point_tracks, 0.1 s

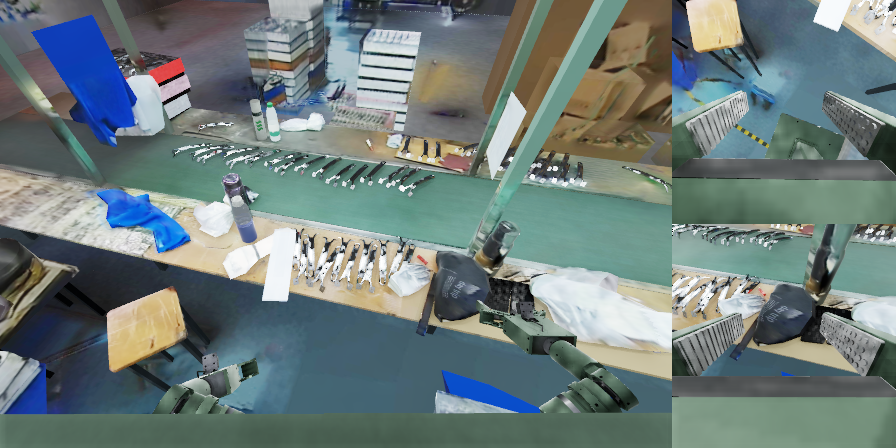R 430 217 785, 2 -10 99, 100 1 -1, 85. L -251 350 675, -13 35 93, 94 -26 23, 85. Base. Camera 938, 0 -68 -73
0: (523.0, 324.2, 0.666)
1: (475.6, 304.1, 0.786)
2: (514.9, 304.7, 0.784)
10: (214.8, 382.8, 0.564)
11: (250.7, 366.3, 0.687)
12: (204.3, 383.5, 0.663)
base: (0.000, 0.000, 0.000)

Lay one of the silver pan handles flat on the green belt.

0: (523.0, 324.2, 0.666)
1: (475.6, 304.1, 0.786)
2: (514.8, 304.7, 0.784)
10: (214.8, 382.9, 0.564)
11: (250.7, 366.4, 0.687)
12: (204.3, 383.6, 0.663)
base: (0.001, 0.000, -0.002)
